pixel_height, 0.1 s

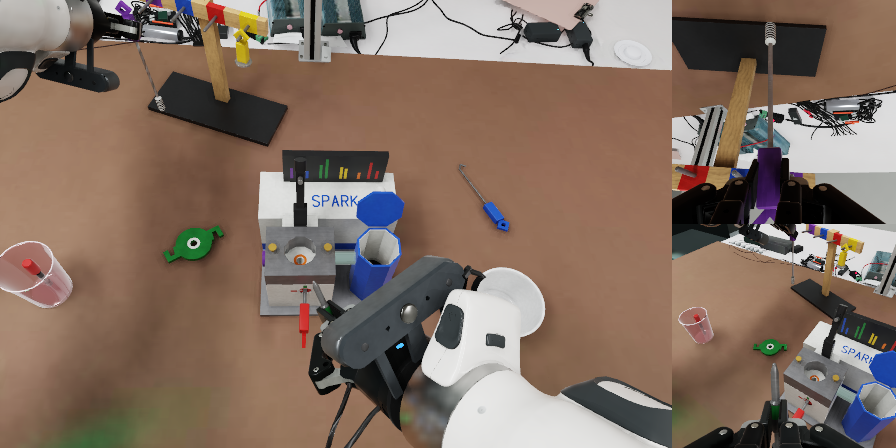R 28 509 172, -44 67 60, 80 0 60, 10. L -317 577 700, 24 67 70, -96 5 28, 21. Camera 848, 6 87 49, 100 -7 0

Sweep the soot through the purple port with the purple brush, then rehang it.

R331315339500500500490 L125024269507504508480
